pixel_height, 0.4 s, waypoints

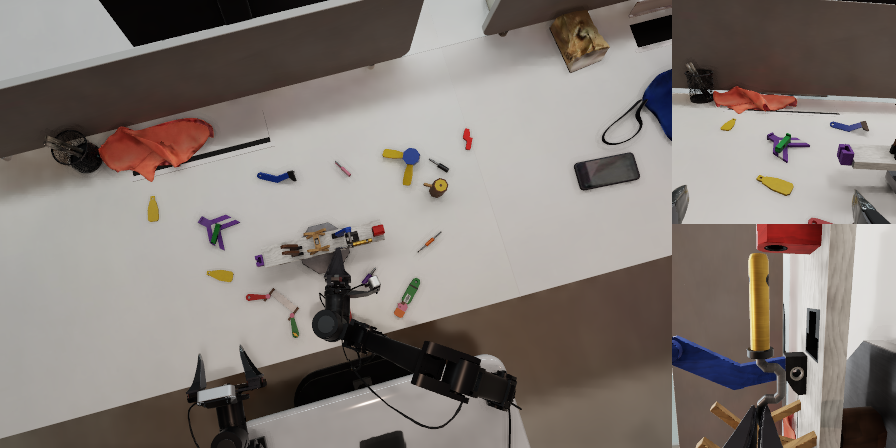R 4 1245 132, 2 14 99, 4 99 -14, 4. L -249 1179 -97, -21 2 98, 98 -5 21, 88. Camera 1353, 0 99 16, 100 0 0

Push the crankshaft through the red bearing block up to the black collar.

R337245097500501502496 L221356174
